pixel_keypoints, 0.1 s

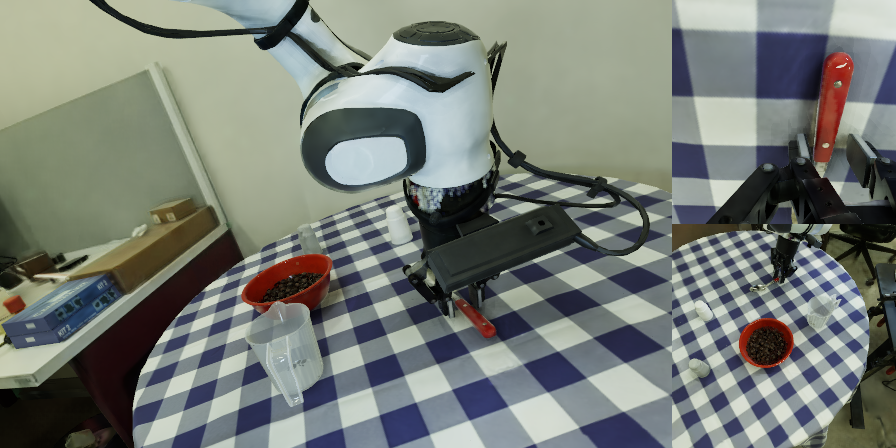R 165 104 546, 24 78 58, -94 34 -7, 35. Camera 326, -31 -90 -31

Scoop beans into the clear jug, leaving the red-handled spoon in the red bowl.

R619517503646608504605632503
